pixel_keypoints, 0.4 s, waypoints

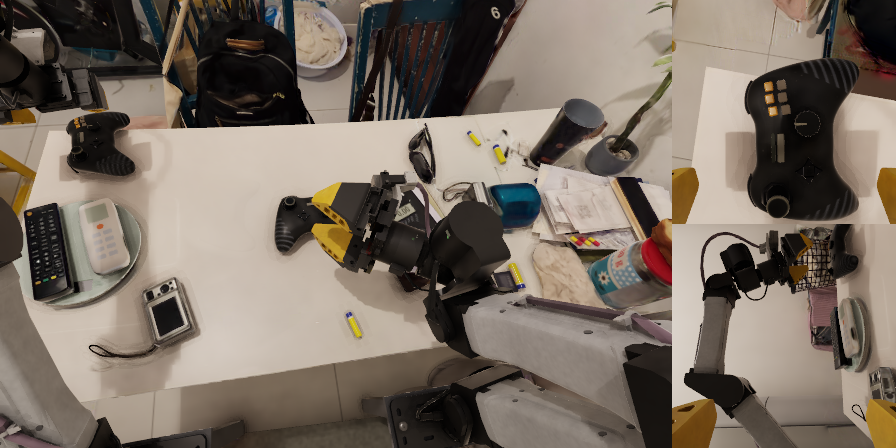R -19 -10 448, -93 -35 11, -8 48 87, 75. L -461 -191 566, -22 10 97, 94 -25 24, 92. Camera 578, 8 -46 -88

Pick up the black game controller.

R571537500487457495485514504 L187281540273330531198348534
